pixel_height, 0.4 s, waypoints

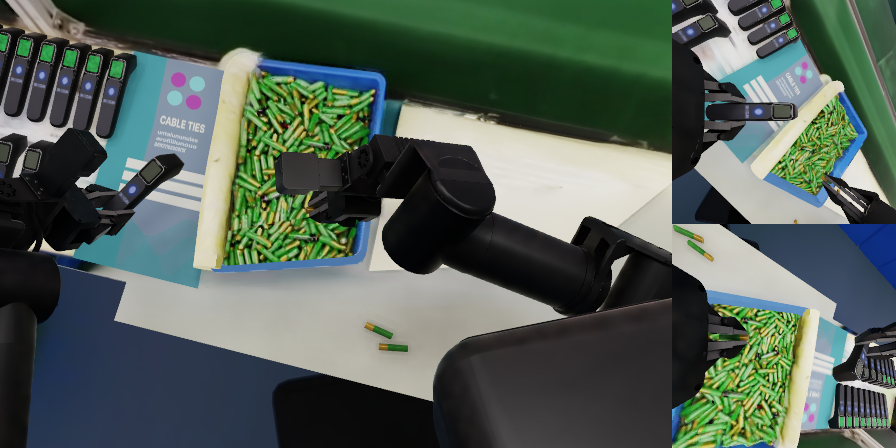R -23 852 221, -46 89 -2, -8 -1 100, 10. L -314 828 214, 34 89 30, 65 0 -76, 29. Camera 941, 0 97 23, 100 0 0

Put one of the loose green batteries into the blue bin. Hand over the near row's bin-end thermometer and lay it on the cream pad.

R314208073499501501520 L149208117500519500471
